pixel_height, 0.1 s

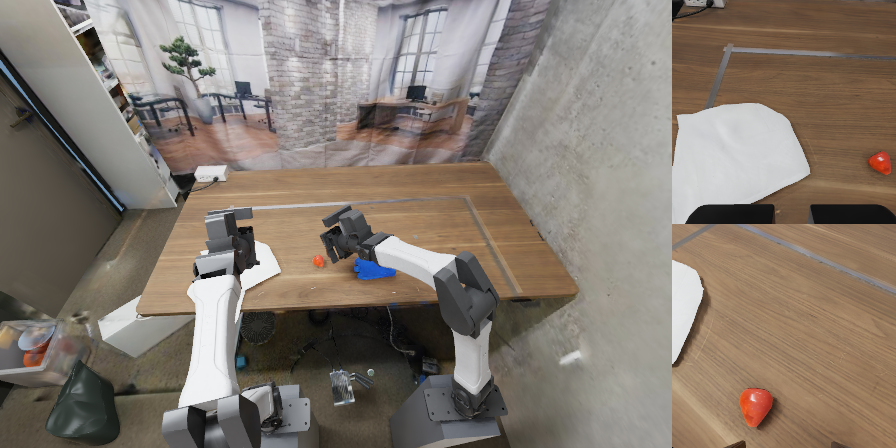R -9 751 550, -50 62 60, 77 1 63, 62. L -244 618 426, -11 66 75, 99 1 14, 0. Camera 861, -1 75 66, 100 2 0

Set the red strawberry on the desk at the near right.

R327258069492487491499 L249259243500500500500
